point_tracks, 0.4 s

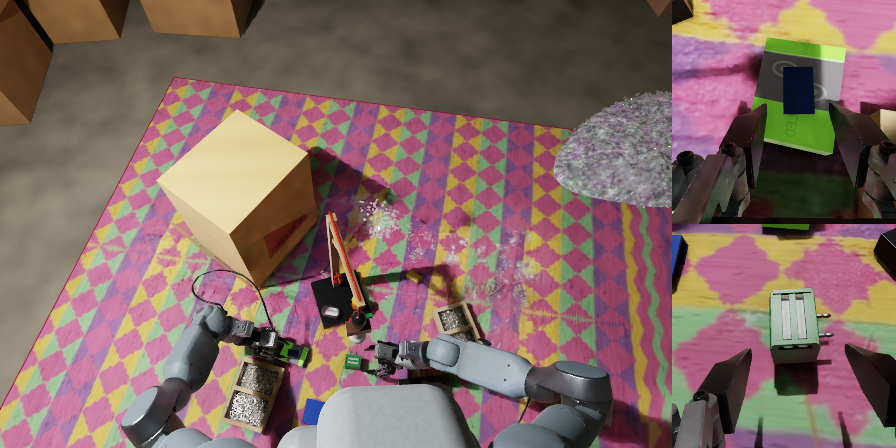R 93 432 1370, -68 28 68, 11 -87 48, 64. L -164 410 1408, 65 44 62, -14 87 -48, 40. Camera 1476, -2 -48 -88
0: (394.9, 357.8, 1.289)
1: (364.5, 374.4, 1.350)
2: (366.6, 347.2, 1.390)
10: (257.3, 340.1, 1.334)
11: (283.6, 359.8, 1.393)
12: (287.2, 341.1, 1.422)

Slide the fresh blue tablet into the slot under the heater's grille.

0: (394.9, 357.8, 1.289)
1: (364.5, 374.6, 1.350)
2: (366.6, 346.9, 1.391)
10: (260.1, 341.8, 1.341)
11: (286.2, 361.3, 1.401)
12: (289.7, 342.8, 1.429)
